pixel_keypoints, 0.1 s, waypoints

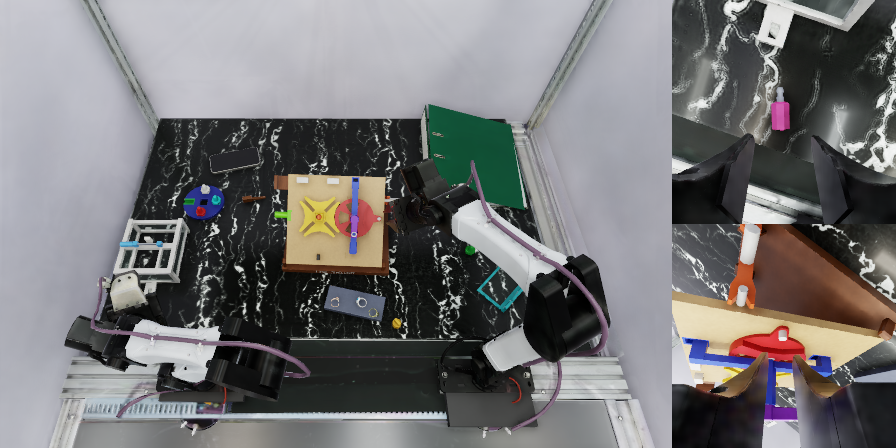R 129 -19 959, -14 -1 99, 30 95 5, 20. L -419 222 936, -23 -22 95, 94 -28 17, 48. Camera 968, -1 -51 -86

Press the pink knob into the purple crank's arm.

R571488499553474499559502500 L306683518333637517300653514
